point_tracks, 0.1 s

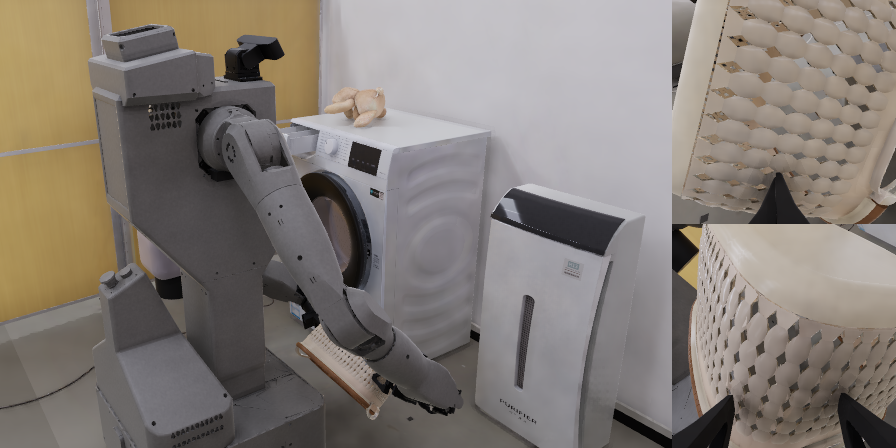R 130 427 1714, -68 -4 74, 65 44 62, 64. L -24 344 1956, 40 54 -74, -91 33 -25, 0. Camera 1294, 0 -94 -34
0: (417.5, 390.8, 1.625)
1: (374.1, 376.1, 1.688)
2: (392.8, 384.8, 1.740)
10: (313.9, 309.7, 2.045)
11: (325.4, 335.7, 1.954)
12: (331.3, 333.3, 1.959)

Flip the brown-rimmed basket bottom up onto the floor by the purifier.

0: (423.5, 390.9, 1.637)
1: (379.4, 381.7, 1.699)
2: (399.2, 386.5, 1.752)
10: (325.3, 313.9, 2.025)
11: (338.1, 341.7, 1.939)
12: (343.8, 338.7, 1.943)
